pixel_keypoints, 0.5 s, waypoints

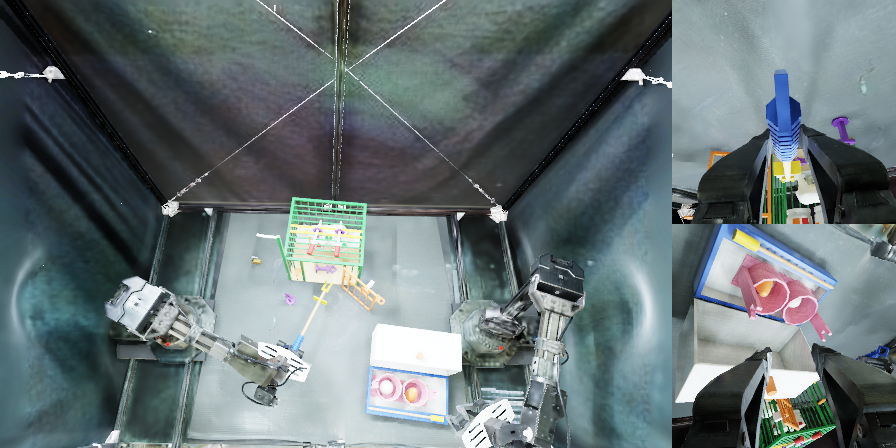R 282 450 899, -40 27 87, -83 29 -47, 30. L -118 356 1080, 15 11 98, -91 -38 18, 20. Camera 1234, 2 -44 -90

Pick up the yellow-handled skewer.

R651799564619774557609803553 L447702500456684498462689501
